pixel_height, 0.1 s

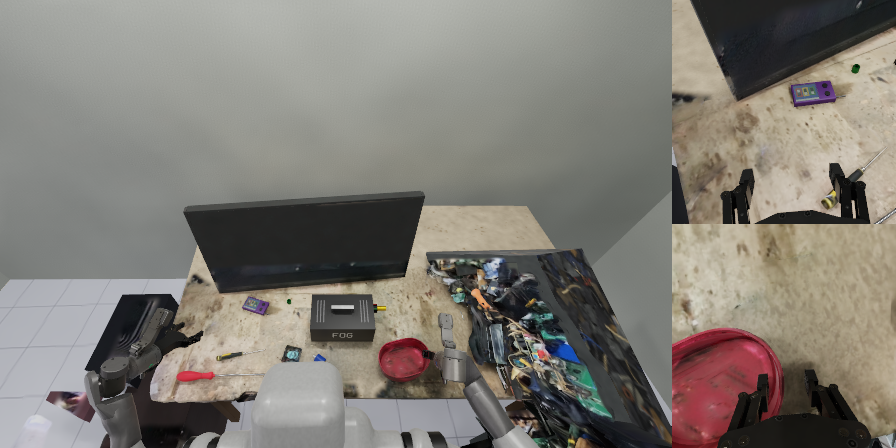R 351 1070 403, 8 89 45, 99 -1 -15, 35. L -476 965 439, 31 57 76, 93 -2 -37, 72. Camera 1149, 1 72 70, 100 -1 0

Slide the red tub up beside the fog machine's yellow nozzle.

R431356067513499499499
